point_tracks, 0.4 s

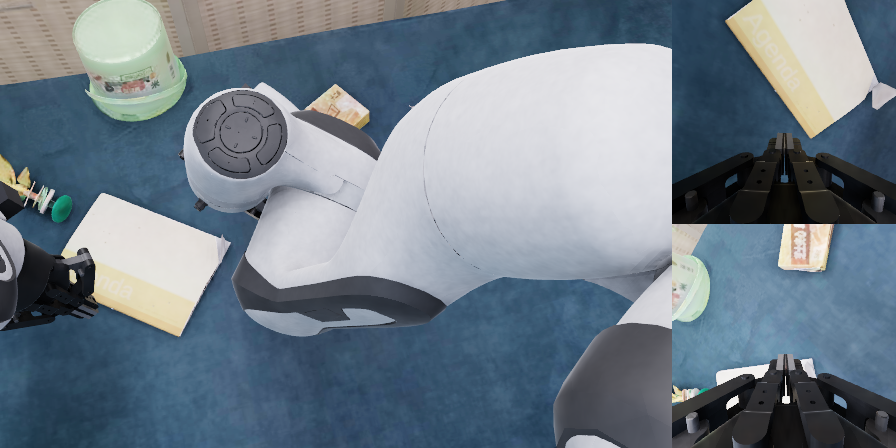R -134 -43 824, -19 8 98, 77 63 10, 1. L -298 95 788, 26 36 89, 82 -58 0, 1. Camera 859, 0 -46 -89
0: (230.3, 174.5, 0.707)
1: (219.6, 183.5, 0.823)
2: (233.2, 194.4, 0.825)
10: (11.6, 275.0, 0.681)
11: (89.6, 300.1, 0.788)
12: (74.8, 310.6, 0.788)

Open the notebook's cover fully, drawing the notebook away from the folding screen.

0: (208.4, 191.9, 0.760)
1: (198.3, 192.5, 0.876)
2: (211.5, 200.9, 0.879)
10: (24.2, 284.6, 0.716)
11: (99.5, 304.6, 0.824)
12: (88.6, 317.8, 0.822)
